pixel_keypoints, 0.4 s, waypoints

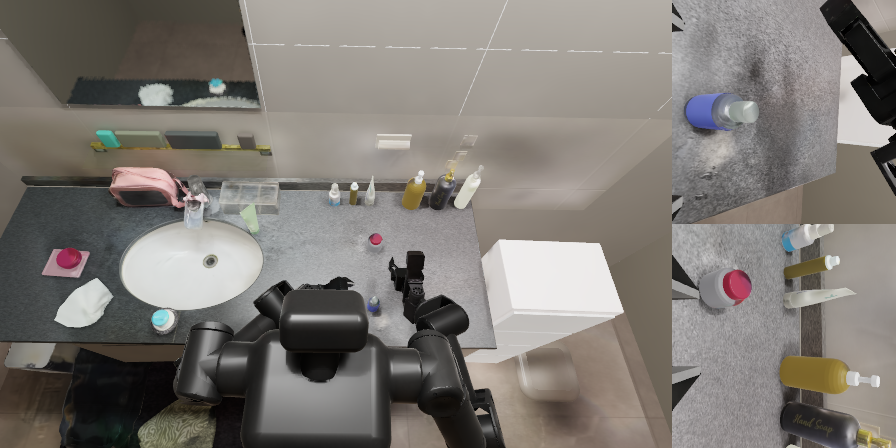R 215 121 1191, -1 -47 88, 100 1 1, 51. L 71 253 1190, 83 22 52, 7 87 -48, 107. Camera 1235, 2 -48 -87

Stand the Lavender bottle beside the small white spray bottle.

R573590500556556500575556500 L495611507527635517524600497
